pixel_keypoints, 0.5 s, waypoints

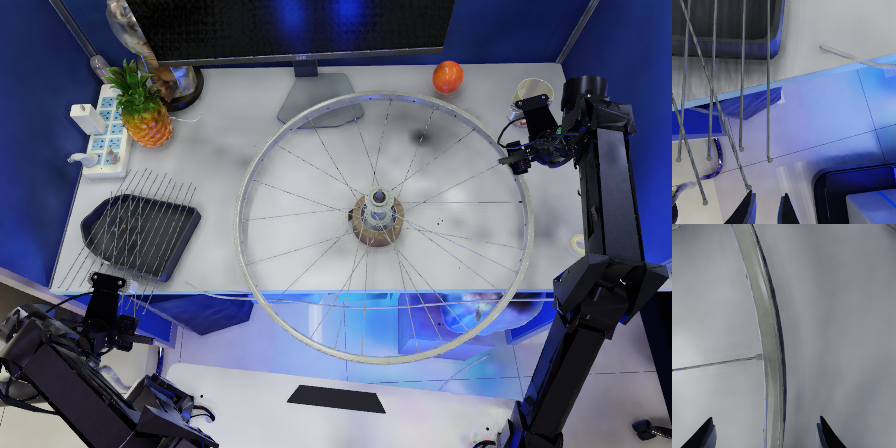R 368 -129 875, -9 5 99, 96 -27 10, 45. L -378 177 819, 15 -8 99, 97 19 -13, 11. Camera 886, -2 -41 -91

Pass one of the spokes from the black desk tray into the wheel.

R709404546664426541690415540 L271647558318621550305617549
